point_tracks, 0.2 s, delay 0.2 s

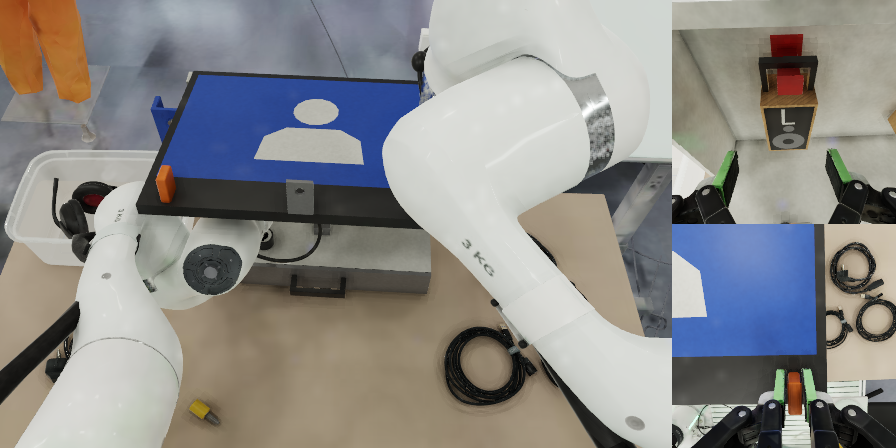R 121 -40 696, 1 39 92, 100 6 -3, 14. L -129 -91 1050, 6 -44 90, 100 6 -4, 79. Camera 1009, 0 -58 -82
0: (459.6, 134.3, 0.586)
1: (426.4, 188.3, 0.697)
2: (455.8, 189.9, 0.696)
10: (248.2, 199.7, 0.942)
11: (289.8, 173.2, 1.048)
12: (233.3, 170.1, 1.052)

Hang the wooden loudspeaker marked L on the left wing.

0: (460.0, 135.4, 0.583)
1: (432.6, 190.1, 0.694)
2: (450.1, 191.1, 0.693)
10: (254.1, 193.2, 0.947)
11: (294.7, 167.1, 1.052)
12: (238.7, 164.2, 1.056)
